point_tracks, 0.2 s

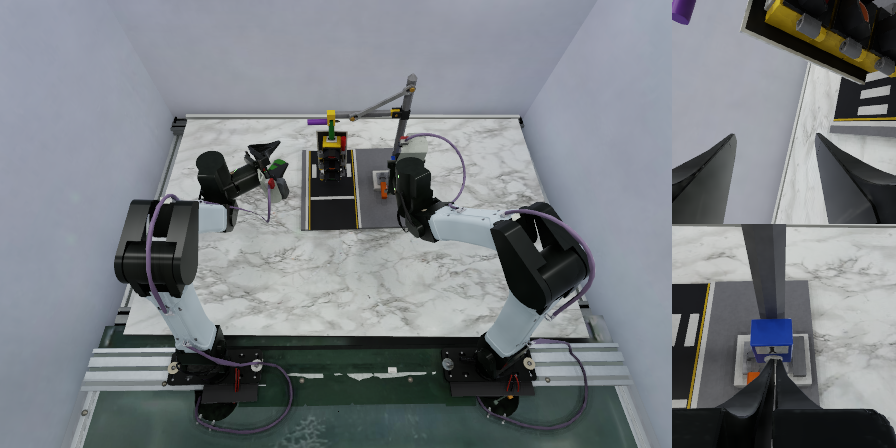R 163 -141 908, 1 -70 71, 100 -1 -2, 0. L -136 -173 867, 82 -48 31, 25 78 57, 57. Camera 840, 0 -49 -87
0: (404.6, 199.8, 0.822)
1: (394.6, 169.9, 0.908)
2: (402.3, 169.8, 0.908)
10: (237.7, 176.0, 0.830)
11: (286.5, 168.2, 0.889)
12: (276.0, 140.3, 0.845)

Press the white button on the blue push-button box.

0: (404.5, 205.4, 0.815)
1: (394.4, 174.7, 0.901)
2: (402.2, 174.6, 0.901)
10: (232.6, 185.0, 0.843)
11: (280.1, 174.8, 0.905)
12: (263.5, 148.1, 0.886)
